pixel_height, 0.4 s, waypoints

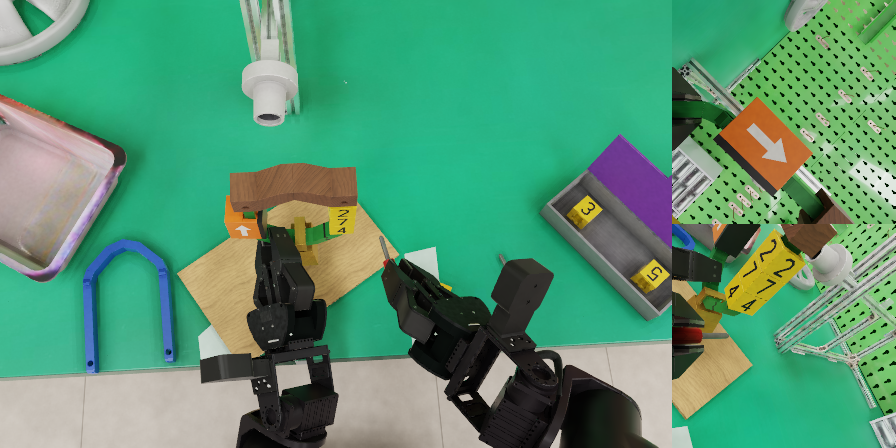R 76 813 218, -49 44 76, 81 54 21, 14. L -81 853 278, -20 -14 97, 71 -70 4, 12. Camera 978, 0 94 33, 100 0 0

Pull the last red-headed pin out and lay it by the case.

R473234093507486455486 L273238125500500500488
